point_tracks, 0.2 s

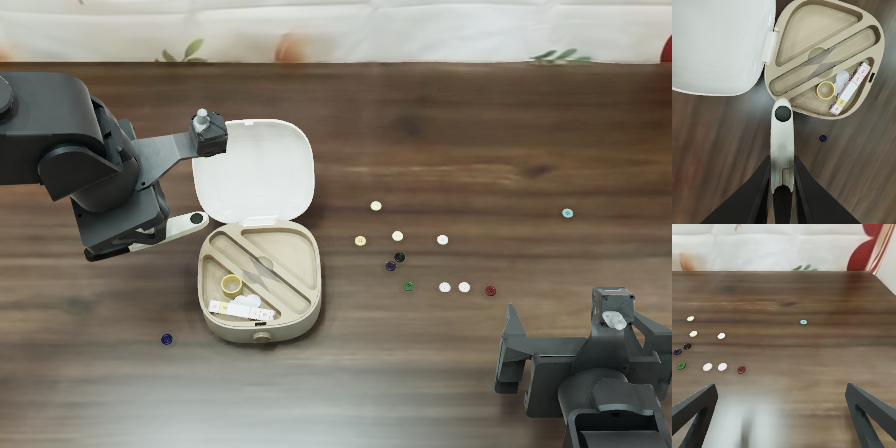R 210 84 775, -1 -58 81, 100 -1 0, 99. L -166 2 769, 21 42 89, 36 81 -46, 17. Camera 770, 0 -52 -85
0: (602.5, 419.0, 0.678)
1: (502.4, 317.7, 0.775)
2: (633.6, 316.6, 0.775)
10: (89.2, 162.5, 0.663)
11: (156.2, 243.6, 0.761)
12: (145.5, 209.9, 0.778)

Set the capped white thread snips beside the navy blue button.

0: (602.4, 419.0, 0.678)
1: (502.3, 317.8, 0.775)
2: (633.5, 316.7, 0.776)
10: (78.5, 180.5, 0.665)
11: (146.3, 253.9, 0.765)
12: (132.7, 227.6, 0.779)
